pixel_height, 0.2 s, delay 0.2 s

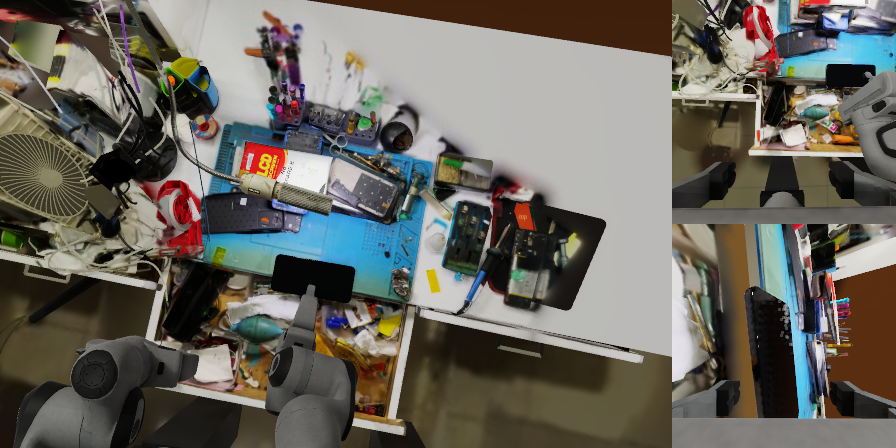R -66 1480 -28, 18 45 88, 19 -89 42, 78. L -356 1207 -130, 1 100 0, 99 -1 -16, 78. Camera 1522, 0 99 10, 100 0 0

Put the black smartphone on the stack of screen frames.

R310292032501492489500
